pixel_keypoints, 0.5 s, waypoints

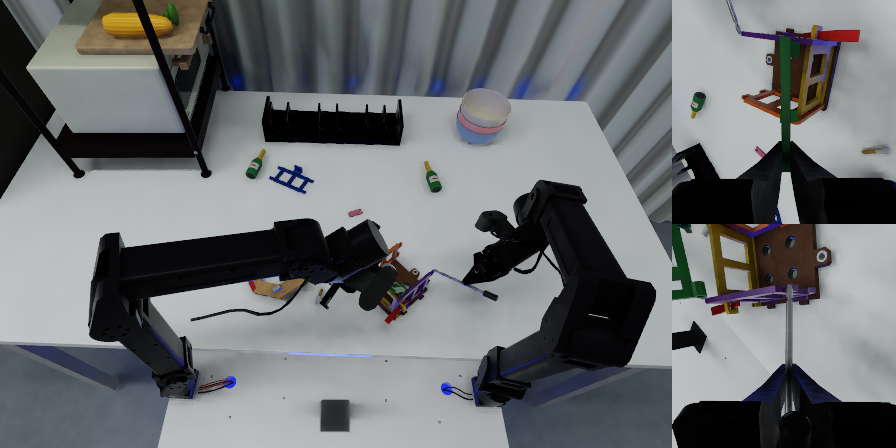R 273 117 804, -54 59 59, 69 -9 72, 5. L 50 81 752, 36 12 92, -55 83 11, 6. Camera 853, 1 -56 -83

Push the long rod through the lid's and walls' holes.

R672623491611649469612646469 L504560500523569499529557500
